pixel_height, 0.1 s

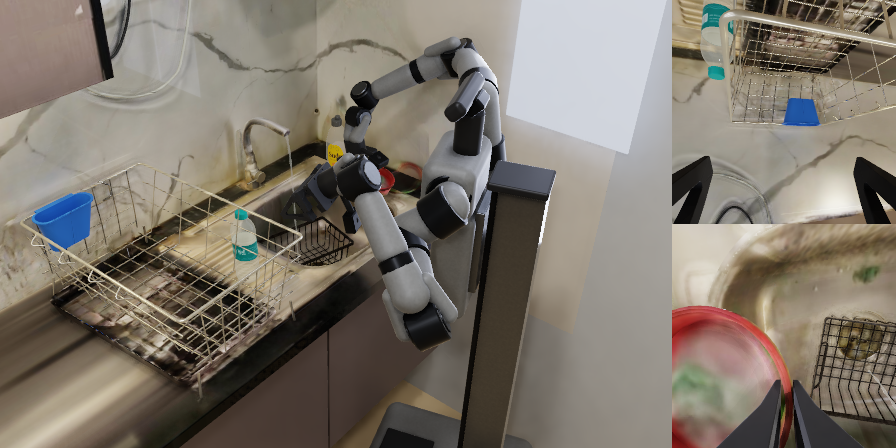R 74 1097 1812, 19 98 -8, -74 8 -67, 8. L -83 831 1293, -72 63 28, -37 -1 -93, 88. Camera 1174, 0 56 83, 100 0 0

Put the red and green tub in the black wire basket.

R345184080505528512492
